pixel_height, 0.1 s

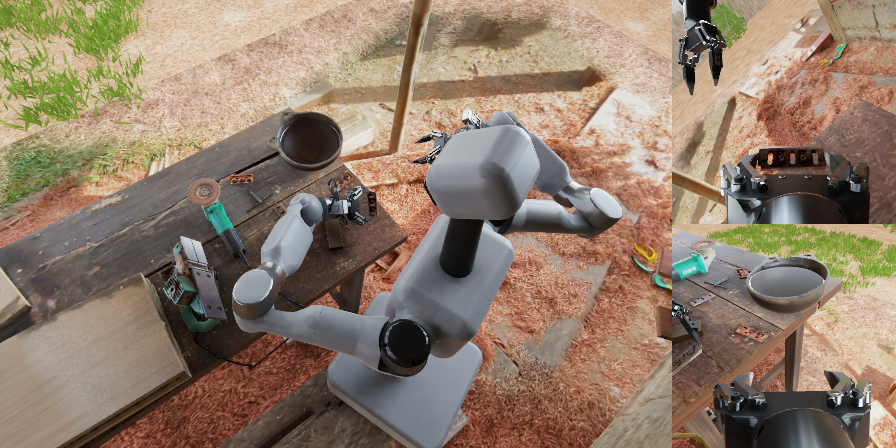R 278 1086 936, -77 61 19, 24 -1 97, 88. L 132 1164 771, 73 54 42, 9 53 -84, 83. Camera 1228, 0 86 51, 100 -1 0

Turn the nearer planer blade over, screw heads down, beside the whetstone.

L371199075517493499479
